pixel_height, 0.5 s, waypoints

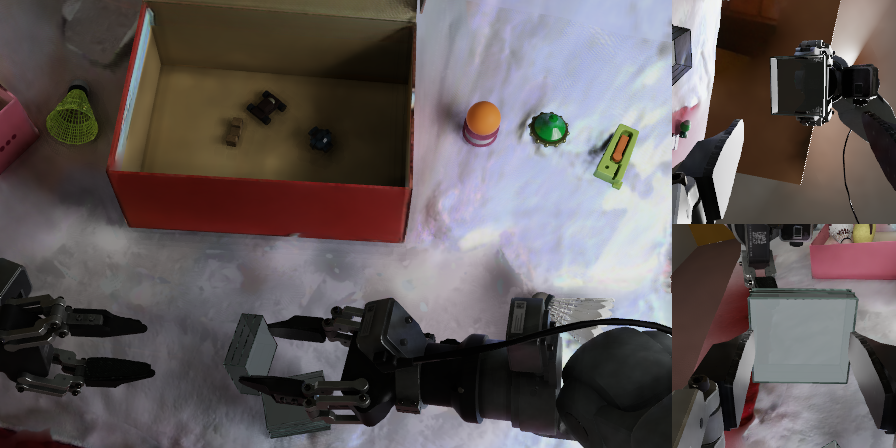R -64 754 230, -94 27 18, 24 21 95, 50. L -165 753 233, 100 5 -3, 6 -96 26, 64. Camera 975, 0 91 42, 100 0 0

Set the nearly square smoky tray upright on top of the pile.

R222354220502506532489 L141351222500500500501
